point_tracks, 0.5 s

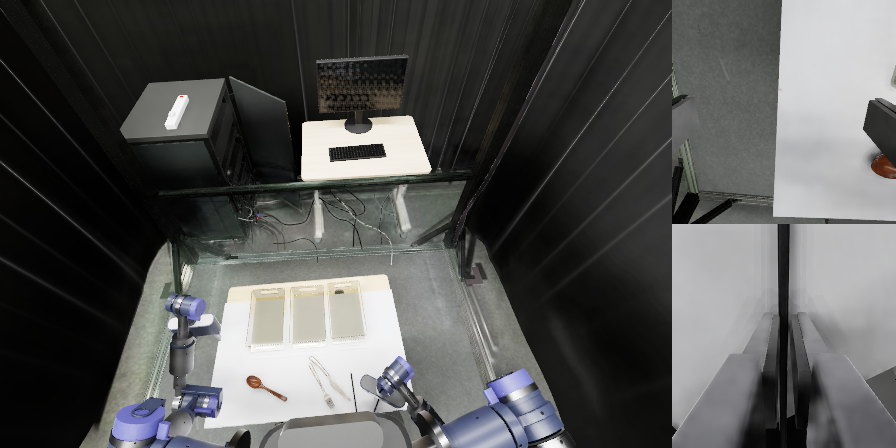R 172 658 1186, 8 55 83, 89 33 -30, 5. L -507 452 1210, 2 65 76, 99 -10 6, 90. Camera 1354, -3 -64 -77
0: (382.2, 392.0, 1.086)
1: (377.6, 393.5, 1.189)
2: (383.8, 396.8, 1.182)
10: (195.7, 326.8, 1.120)
11: (221.1, 337.4, 1.213)
12: (192.6, 340.7, 1.207)

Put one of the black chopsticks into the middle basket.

0: (377.9, 379.3, 1.037)
1: (374.3, 382.5, 1.140)
2: (379.3, 385.1, 1.134)
10: (195.8, 326.8, 1.120)
11: (221.1, 337.5, 1.214)
12: (192.7, 340.8, 1.207)
